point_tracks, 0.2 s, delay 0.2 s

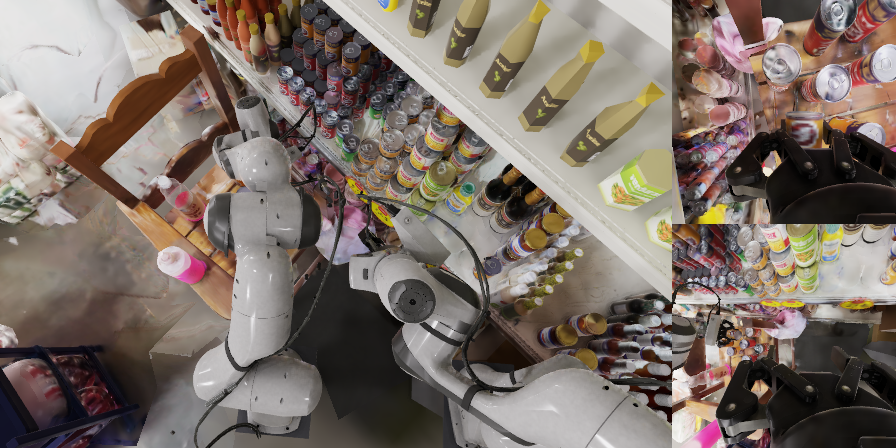R 109 59 940, -2 -17 99, 69 71 13, 89. L -207 -146 1357, 8 53 85, -78 56 -27, 56. Camera 1335, 0 -30 -95
0: (390.1, 262.5, 0.822)
1: (366.7, 232.8, 0.933)
2: (398.1, 265.2, 0.947)
10: (266.9, 157.3, 1.255)
11: (265.6, 186.9, 1.346)
12: (284.1, 175.0, 1.367)

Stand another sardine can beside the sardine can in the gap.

0: (391.2, 263.2, 0.820)
1: (367.6, 233.1, 0.931)
2: (399.0, 265.6, 0.946)
10: (266.4, 158.3, 1.244)
11: (268.8, 184.9, 1.341)
12: (277.6, 179.5, 1.351)
